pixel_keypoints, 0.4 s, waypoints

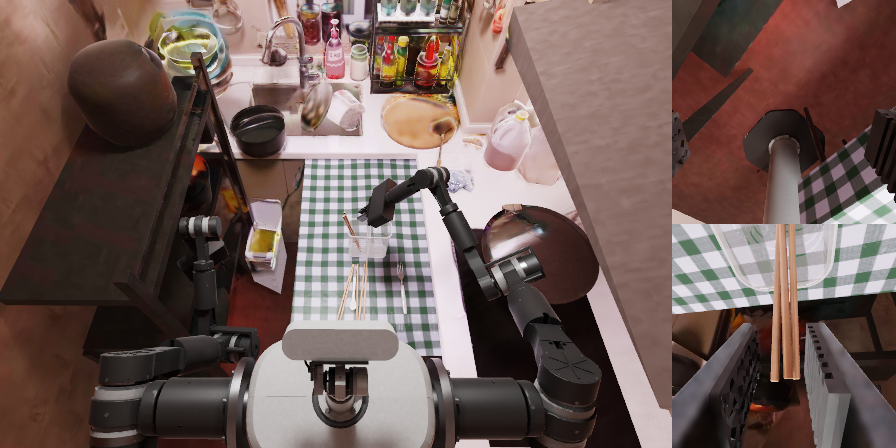R 88 -29 1355, -57 35 75, -19 83 -53, 20. L -411 165 1351, 1 55 84, 76 -55 35, 80. Camera 1359, -1 -56 -83

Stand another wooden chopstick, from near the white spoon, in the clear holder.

R553467460529483461527494464
